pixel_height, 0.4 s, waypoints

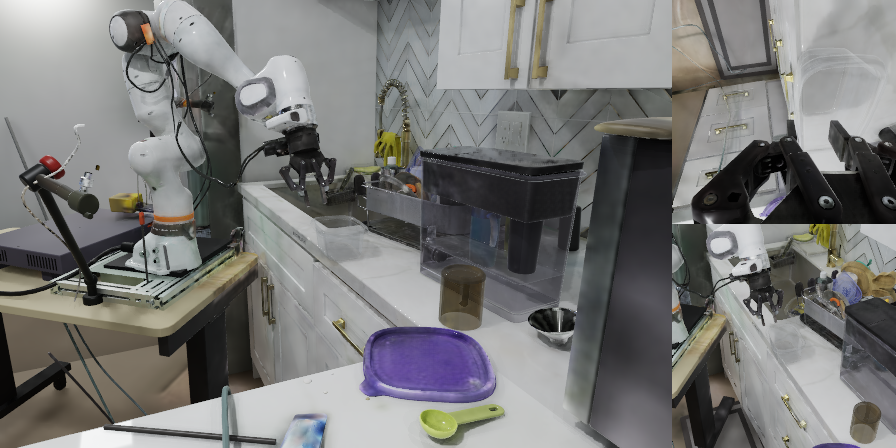R -49 245 1079, 21 92 -32, 95 -12 28, 37. Camera 368, 0 27 96, 100 0 0

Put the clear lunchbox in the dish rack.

R310202119500498500499
